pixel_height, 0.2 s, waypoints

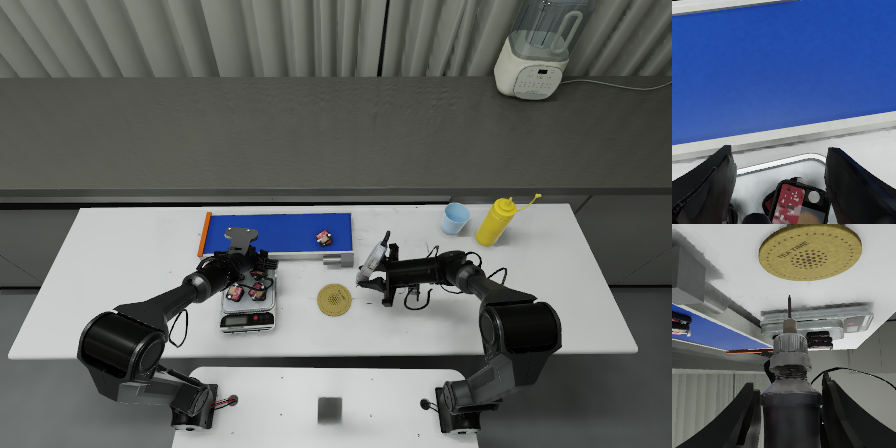R 67 803 400, -84 51 16, -19 0 -98, 33. L -219 833 478, 8 77 63, 99 3 -17, 50. Camera 933, 0 82 57, 100 0 0

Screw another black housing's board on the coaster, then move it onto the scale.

R364276130500500500475 L274246111508521496501
